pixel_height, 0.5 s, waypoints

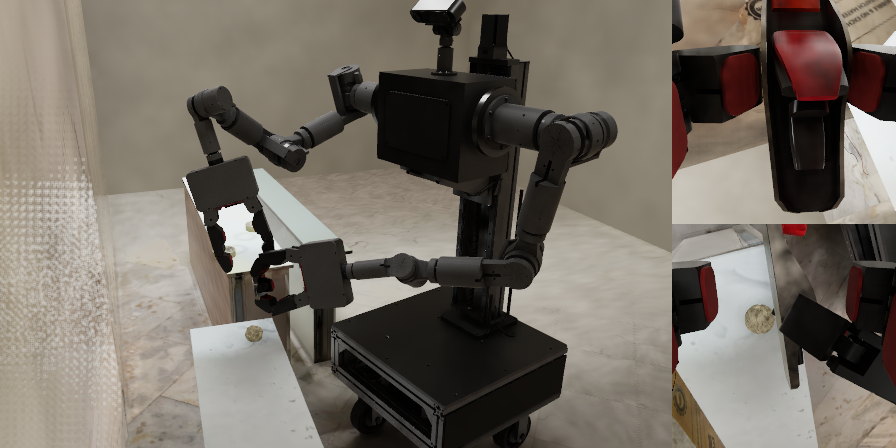R -250 675 1551, 28 95 -11, 96 -27 10, 106. L -225 723 1515, -87 29 41, 17 94 -31, 36. Base. Camera 1357, 0 34 94, 100 0 0

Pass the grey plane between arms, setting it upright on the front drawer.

R248260682500501500499 L235320590526462471490 B500500500
